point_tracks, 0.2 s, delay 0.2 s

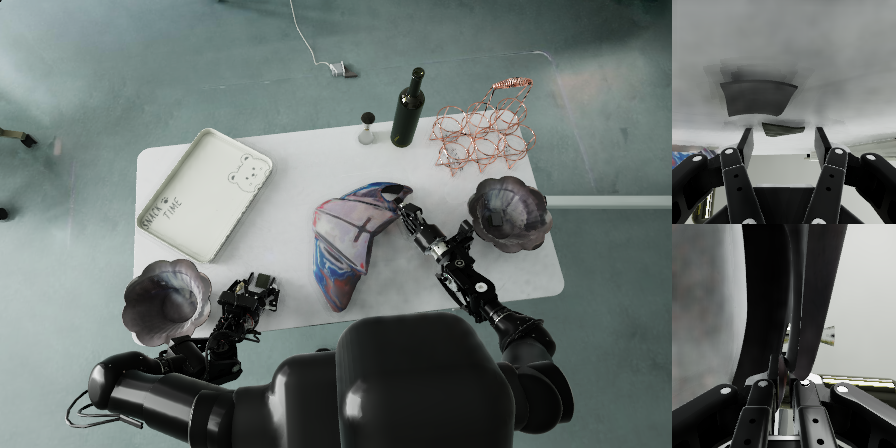R 176 -59 1174, -53 -72 45, -8 -48 -87, 10. L -204 153 1167, 19 -54 82, -97 -22 8, 60. Camera 1166, -1 -31 -95
0: (425.6, 234.4, 1.121)
1: (398.5, 205.9, 1.187)
2: (399.1, 200.3, 1.161)
10: (246.9, 309.4, 1.068)
11: (249.1, 275.6, 1.170)
12: (276.5, 282.3, 1.164)

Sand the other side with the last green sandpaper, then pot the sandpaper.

0: (426.0, 236.2, 1.126)
1: (399.1, 207.4, 1.191)
2: (399.3, 203.6, 1.173)
10: (246.2, 311.8, 1.061)
11: (252.3, 278.8, 1.162)
12: (271.9, 283.7, 1.158)
